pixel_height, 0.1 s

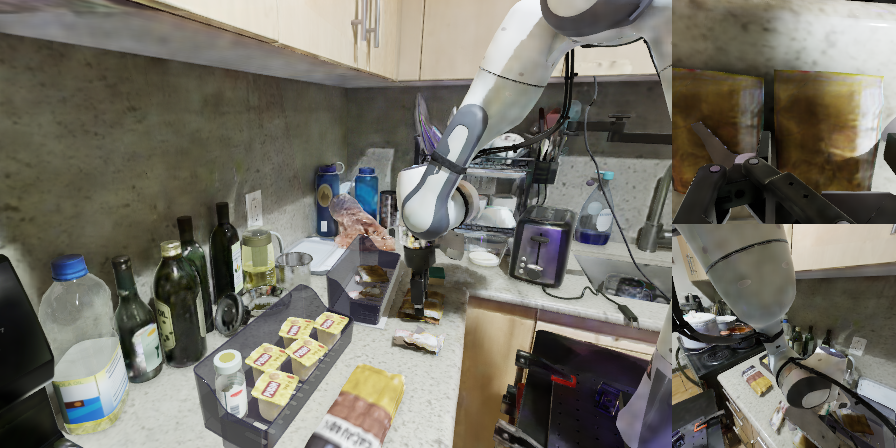R 213 463 770, 12 99 -4, -33 0 -94, 82. Camera 487, 0 31 95, 100 -1 0

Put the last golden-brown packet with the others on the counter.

R421307024500500500501
